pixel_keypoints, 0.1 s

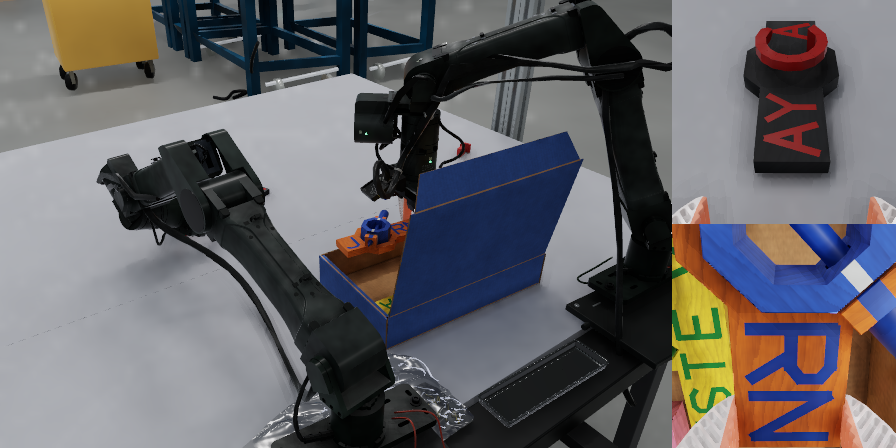R 129 -3 1008, 1 86 51, -47 -45 76, 39. L -256 -24 1199, 47 -3 88, 85 27 -45, 63. Camera 625, 0 -86 -51

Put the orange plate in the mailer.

R582402503586512506569492498 L327483500386489501356474499
